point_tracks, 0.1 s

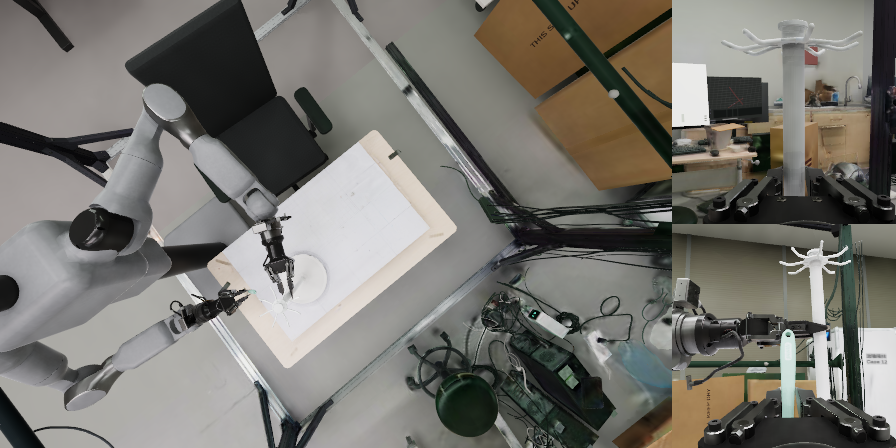R -298 235 831, 87 -42 -26, 42 91 -4, 12. L -145 225 743, 28 96 -4, -96 28 0, 19. Camera 1073, -1 -4 -100
0: (223.5, 303.8, 0.863)
1: (247.6, 288.0, 0.832)
2: (251.4, 296.5, 0.831)
10: (278.3, 259.4, 0.747)
11: (282.8, 298.8, 0.743)
12: (294.9, 295.3, 0.743)

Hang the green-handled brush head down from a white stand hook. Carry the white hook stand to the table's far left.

0: (220.5, 308.6, 0.839)
1: (244.7, 296.0, 0.799)
2: (247.0, 301.6, 0.798)
10: (275.6, 261.7, 0.745)
11: (280.8, 300.8, 0.740)
12: (287.2, 299.3, 0.739)
